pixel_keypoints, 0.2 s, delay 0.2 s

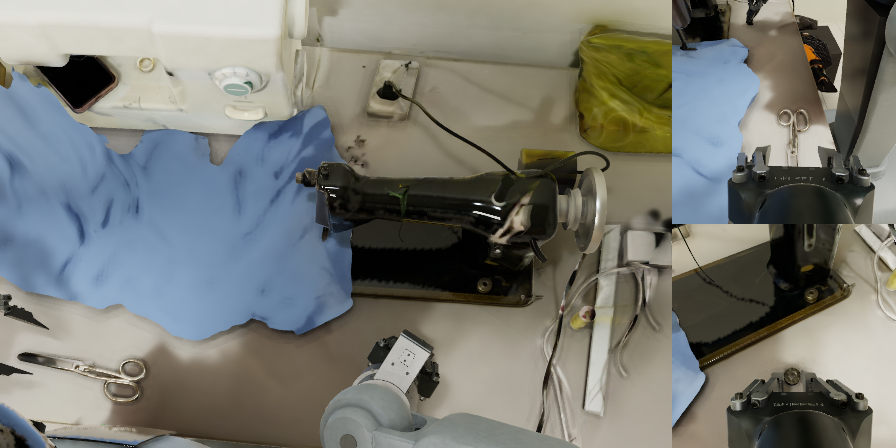R 114 165 1183, 30 -16 94, 83 52 -17, 22. L -386 160 1112, 69 39 61, -23 92 -32, 59. Camera 1190, 0 -32 -95

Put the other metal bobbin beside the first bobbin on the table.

R565725501566665502602700499 L125642500189734499211641501
